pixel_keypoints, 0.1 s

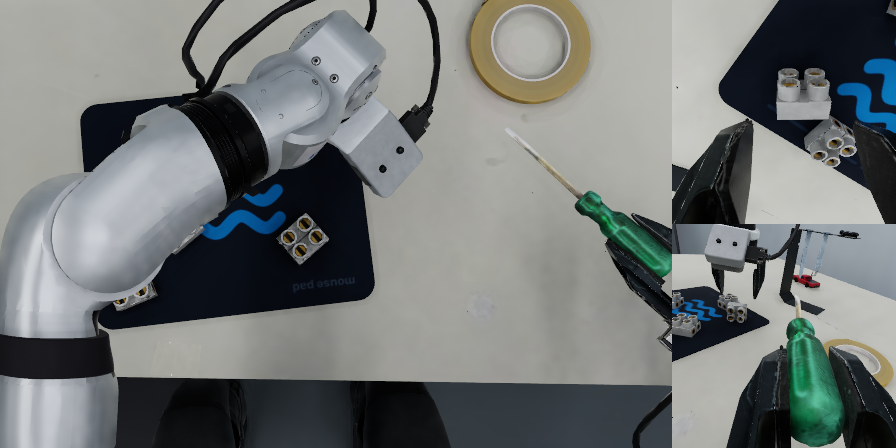R 232 11 618, -73 -68 9, 68 -73 -3, 23. L -23 -90 681, -13 8 99, -67 73 -14, 56. Camera 728, 4 -14 -99

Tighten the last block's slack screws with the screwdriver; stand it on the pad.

R885678500783533499801506501 L484309529440406524500310525
